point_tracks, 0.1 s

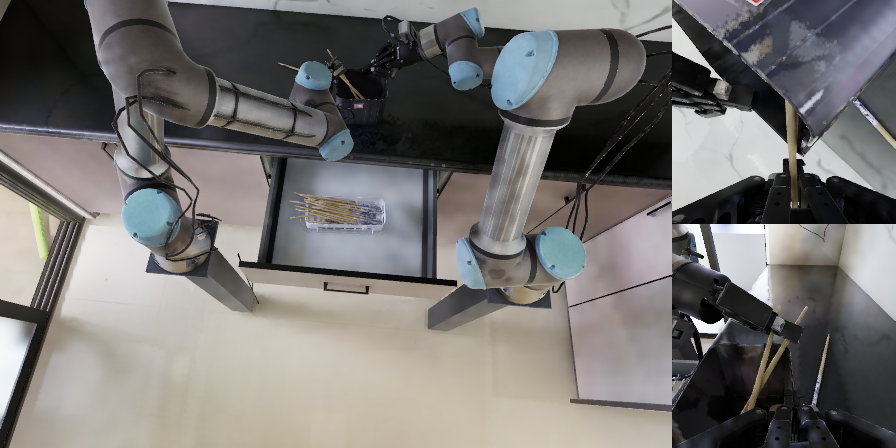R 93 -450 1179, -83 18 53, 3 -93 36, 4. L -1 -463 1162, 35 -75 57, -72 17 67, 5. Camera 1054, 2 -36 -93
0: (405.7, 53.0, 1.116)
1: (367.8, 72.8, 1.175)
2: (367.8, 66.4, 1.184)
10: (320.3, 85.9, 1.094)
11: (332.6, 64.7, 1.170)
12: (338.9, 60.9, 1.153)

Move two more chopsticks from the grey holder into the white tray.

0: (405.7, 52.9, 1.116)
1: (367.8, 72.2, 1.176)
2: (367.8, 66.7, 1.183)
10: (320.4, 85.9, 1.094)
11: (333.2, 64.4, 1.169)
12: (338.3, 61.3, 1.155)
